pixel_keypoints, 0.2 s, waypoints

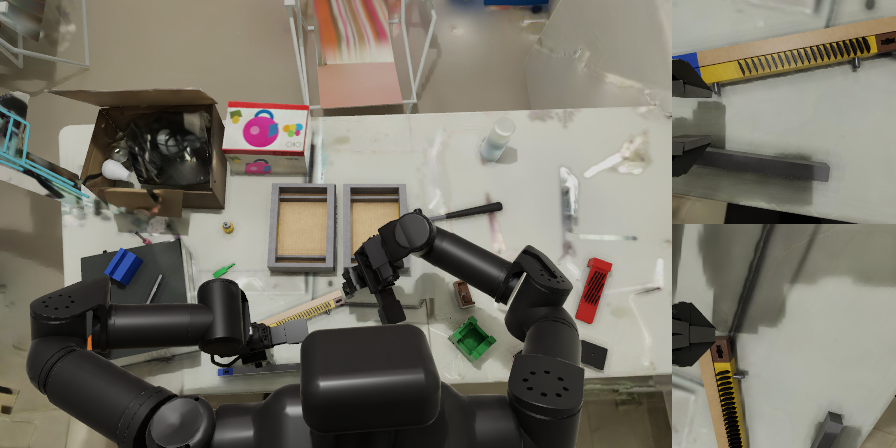R 32 163 1277, -31 43 85, -87 23 -43, 0. L -162 285 1227, 11 30 95, 19 93 -31, 33. Camera 1308, -1 -33 -94

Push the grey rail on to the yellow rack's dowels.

R531575500 L412690495426712496424681495
